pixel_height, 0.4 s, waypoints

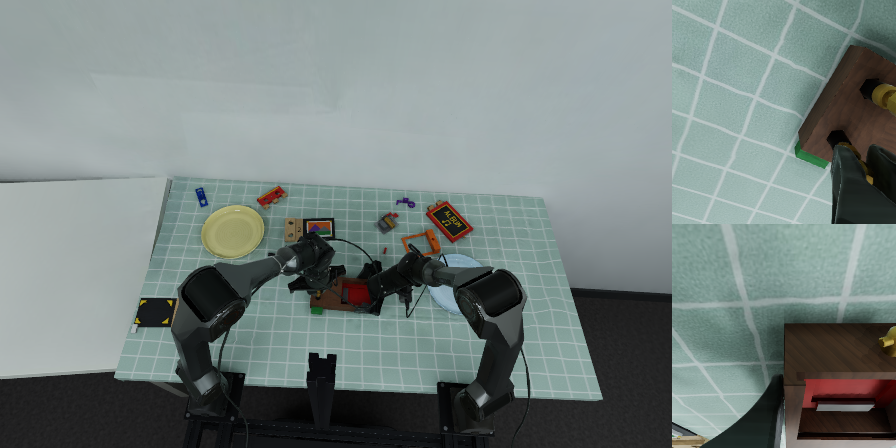R 95 1005 398, -50 87 4, -8 -1 -100, 86. L -22 951 390, 0 100 1, 94 0 35, 13. Camera 1025, 2 85 53, 100 -3 0

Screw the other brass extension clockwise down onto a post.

R361295019500500500494 L318290076500609501498
